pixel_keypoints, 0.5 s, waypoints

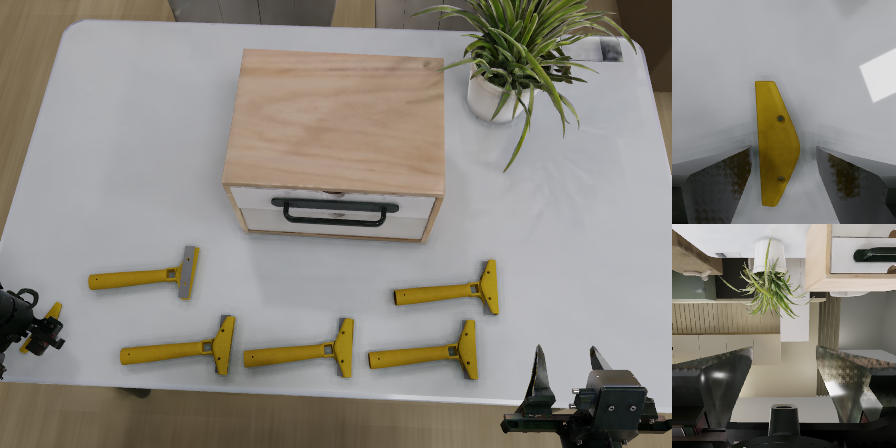R 266 152 633, 1 -79 61, -100 -1 0, 59. L -512 184 963, 0 39 92, 87 46 -20, 48. Camera 969, -1 -39 -92

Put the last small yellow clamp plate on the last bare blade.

R757858502765698501693696501 L172632503219664506201648500
